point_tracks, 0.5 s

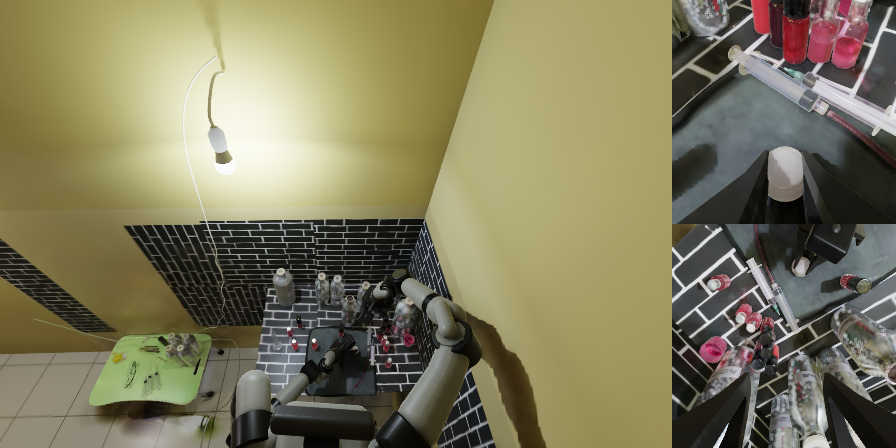R 144 333 1066, -6 75 66, -83 -40 38, 46. L 79 536 1223, 74 4 67, 52 61 -60, 20. Camera 1279, 1 -70 -72
0: (379.6, 294.1, 0.987)
1: (382.2, 317.4, 1.054)
2: (366.7, 308.2, 1.079)
10: (333.5, 356.6, 1.142)
11: (356.9, 352.9, 1.210)
12: (351.7, 344.8, 1.235)

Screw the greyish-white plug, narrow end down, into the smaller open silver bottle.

0: (378.7, 294.7, 0.983)
1: (380.5, 317.7, 1.053)
2: (364.6, 308.1, 1.076)
10: (331.6, 356.6, 1.124)
11: (355.1, 352.4, 1.195)
12: (350.7, 345.4, 1.215)
